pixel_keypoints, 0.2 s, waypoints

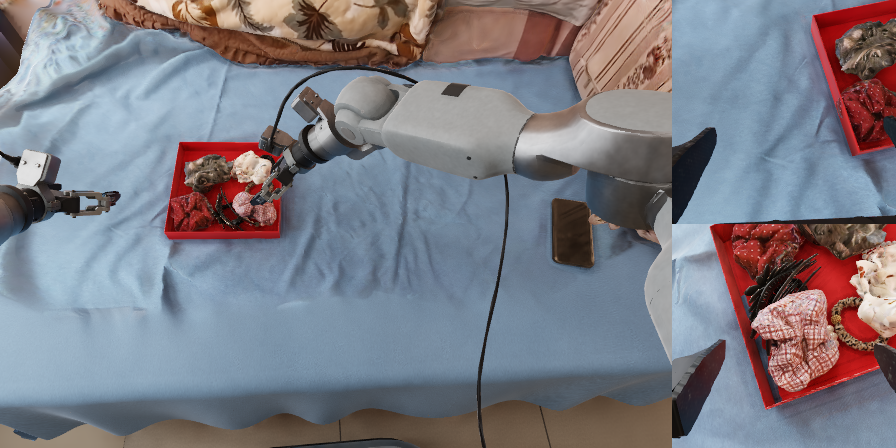R -147 -72 830, -63 34 70, 30 -72 62, 94. L -432 -57 732, 5 -21 98, 99 13 -2, 100. Camera 820, 4 -46 -89

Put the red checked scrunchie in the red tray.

R466385445417461446443400456 L207468500291459500223445500
